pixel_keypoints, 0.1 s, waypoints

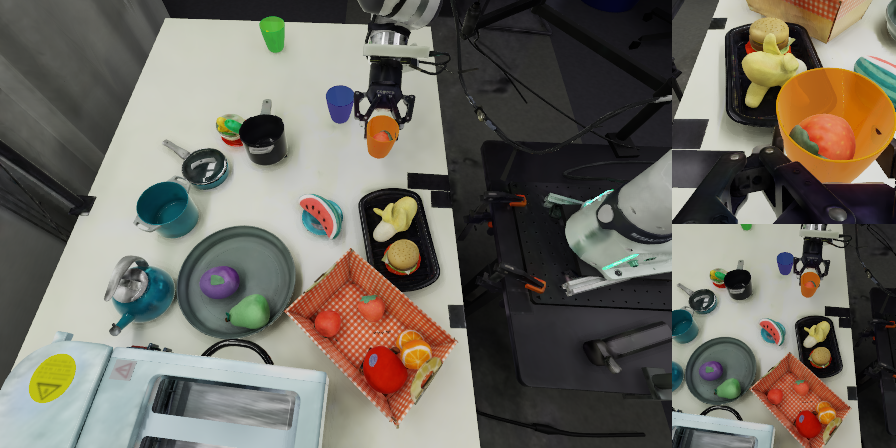R 104 -202 806, -7 100 7, -100 -7 1, 66. Camera 746, 0 -45 -89

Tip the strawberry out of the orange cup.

R550289498556369494536367495
